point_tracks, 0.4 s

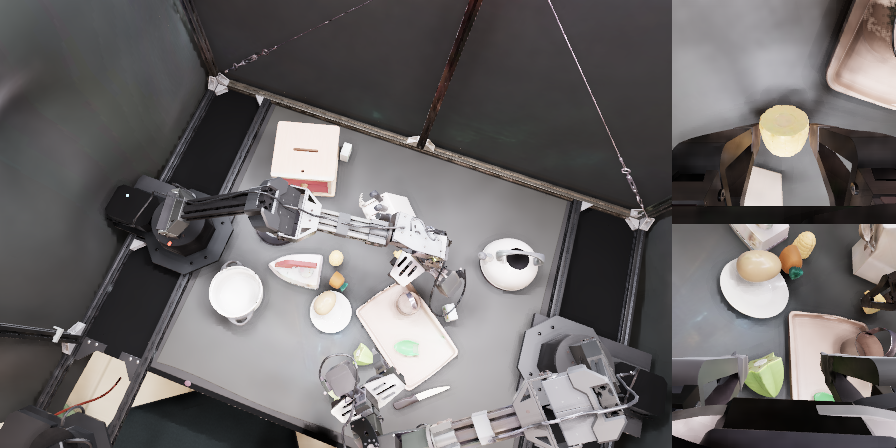R 57 286 922, -8 -48 88, 79 -56 -23, 56. L 161 83 1068, -14 19 97, -67 71 -24, 36. Camera 1064, 1 -30 -95
0: (372.0, 409.0, 0.817)
1: (348.8, 369.5, 0.931)
2: (378.2, 351.7, 0.913)
10: (418.1, 251.5, 0.952)
11: (395.1, 266.5, 1.062)
12: (409.7, 249.7, 1.075)

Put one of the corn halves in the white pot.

0: (371.8, 409.0, 0.817)
1: (348.7, 369.5, 0.931)
2: (378.1, 351.7, 0.913)
10: (422.2, 250.7, 0.901)
11: (400.0, 265.0, 1.013)
12: (412.2, 251.4, 1.023)
